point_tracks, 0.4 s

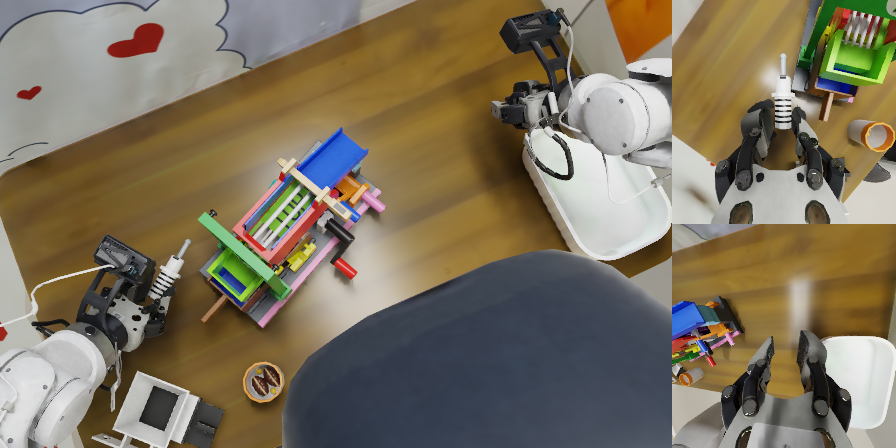R 244 -170 908, -36 -21 91, 91 -30 29, 33. L -256 94 913, 31 -40 86, 89 45 -11, 23. Camera 1030, 0 -21 -98
0: (563.9, 109.1, 0.799)
1: (490.7, 109.7, 0.900)
2: (521.5, 100.4, 0.916)
10: (106.2, 334.8, 0.810)
11: (170.9, 295.9, 0.911)
12: (145.7, 282.2, 0.916)

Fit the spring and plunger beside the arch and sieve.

0: (563.9, 109.0, 0.799)
1: (490.7, 109.6, 0.900)
2: (521.5, 100.3, 0.916)
10: (126.0, 350.8, 0.745)
11: (193.1, 312.3, 0.847)
12: (182.0, 302.8, 0.850)
